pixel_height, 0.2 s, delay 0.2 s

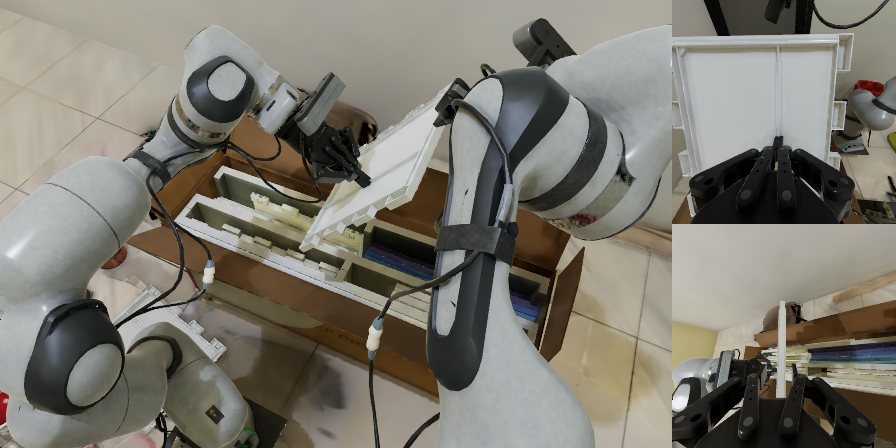R 170 488 508, -30 75 59, 75 57 -33, 45. L 48 648 550, 75 57 -33, -40 0 -92, 3. Camera 1282, 0 82 57, 100 0 0

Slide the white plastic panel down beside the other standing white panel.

R453131795500500500501 L363182632499500500497
